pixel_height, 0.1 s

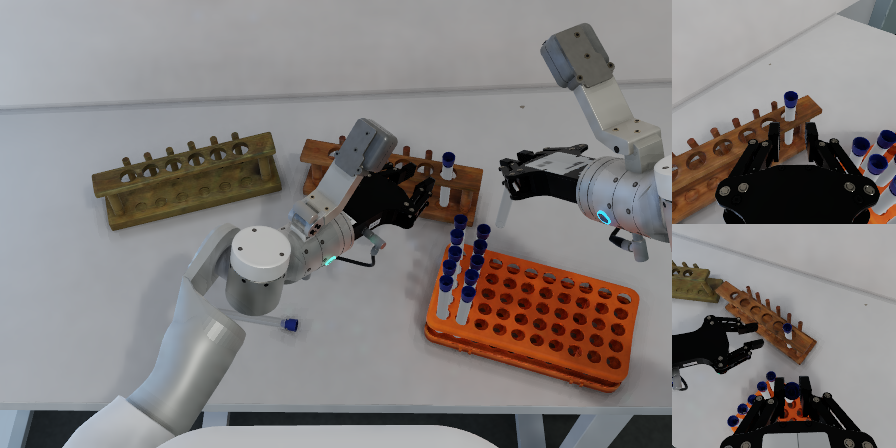R 169 636 501, -34 64 69, 90 0 44, 14. L 76 744 566, 69 29 67, 69 1 -72, 23. Camera 878, -2 83 56, 100 3 0

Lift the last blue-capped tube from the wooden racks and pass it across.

R520163243500500500486 L420183123499498500501
